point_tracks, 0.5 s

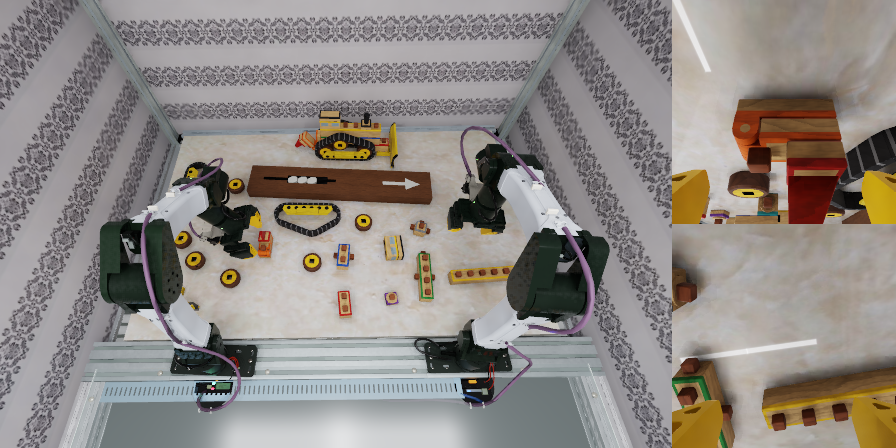R 343 13 828, 2 50 87, 99 9 -7, 65. L -221 39 882, 45 44 78, 3 -87 48, 77. Camera 848, -1 -49 -87
0: (487.3, 203.1, 0.724)
1: (452.3, 227.6, 0.831)
2: (486.3, 230.6, 0.824)
10: (223.8, 218.3, 0.788)
11: (257.9, 222.9, 0.905)
12: (252.5, 254.7, 0.858)

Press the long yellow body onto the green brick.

0: (503.1, 212.2, 0.692)
1: (465.2, 229.2, 0.808)
2: (498.5, 246.0, 0.785)
10: (223.9, 218.4, 0.789)
11: (258.0, 223.0, 0.905)
12: (252.6, 254.9, 0.858)
